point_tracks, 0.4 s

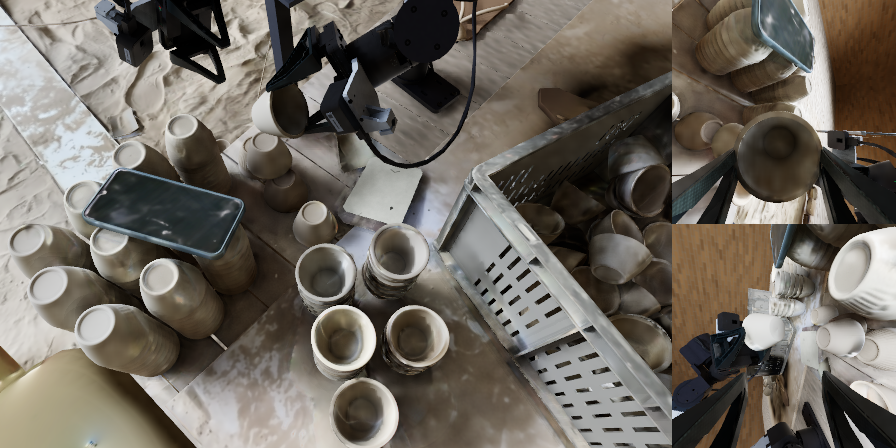R -158 -221 556, 62 78 -9, -31 35 89, 66. L -51 -143 508, -86 40 32, -50 -55 -66, 67. Camera 574, 0 -45 -89
0: (165.0, -8.4, 0.568)
1: (219.4, 33.2, 0.518)
2: (215.7, 78.7, 0.594)
10: (382.8, 54.2, 0.469)
11: (272.4, 77.9, 0.479)
12: (313.6, 131.5, 0.537)

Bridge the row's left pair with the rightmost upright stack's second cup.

0: (154.5, -13.4, 0.570)
1: (193.9, 5.8, 0.495)
2: (211.7, 61.5, 0.572)
10: (370.1, 34.2, 0.507)
11: (264.7, 33.9, 0.476)
12: (285.9, 91.1, 0.547)
